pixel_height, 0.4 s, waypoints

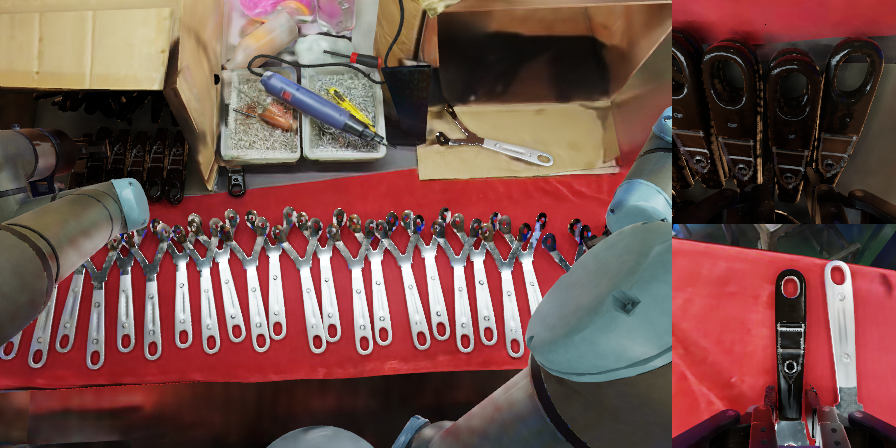R 465 870 260, 6 95 -30, -98 0 -21, 27. L -443 858 485, 10 83 54, -99 12 0, 27. Camera 892, 0 93 36, 100 0 0

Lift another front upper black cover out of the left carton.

R612265031500500500499 L096148033500499500473
